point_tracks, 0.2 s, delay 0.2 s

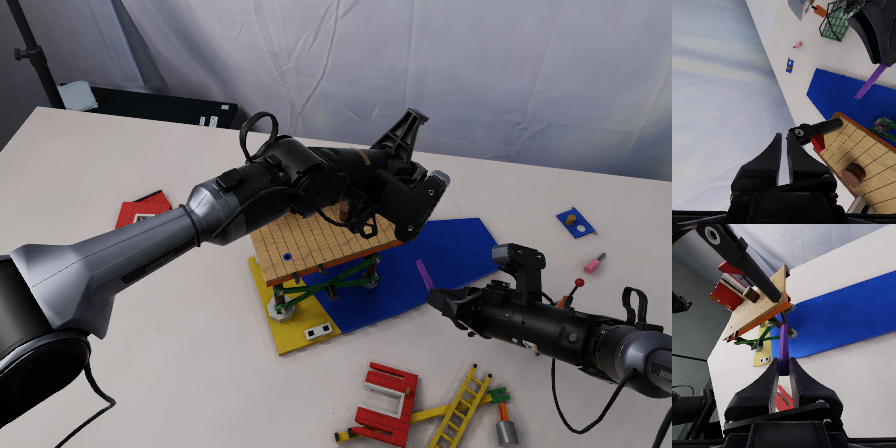R 145 100 704, -66 -14 74, 72 15 68, 13. L 100 -64 661, 62 -9 78, -43 79 44, 7. Camera 734, 0 -61 -79
0: (524.2, 321.9, 0.615)
1: (435.1, 296.7, 0.693)
2: (449.2, 298.1, 0.715)
10: (358.8, 175.6, 0.568)
11: (409.0, 182.7, 0.667)
12: (419.4, 165.4, 0.655)

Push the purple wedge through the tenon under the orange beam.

0: (516.1, 306.8, 0.642)
1: (430.1, 285.4, 0.716)
2: (437.4, 286.8, 0.731)
10: (359.3, 174.9, 0.570)
11: (407.6, 185.1, 0.670)
12: (418.4, 167.7, 0.659)
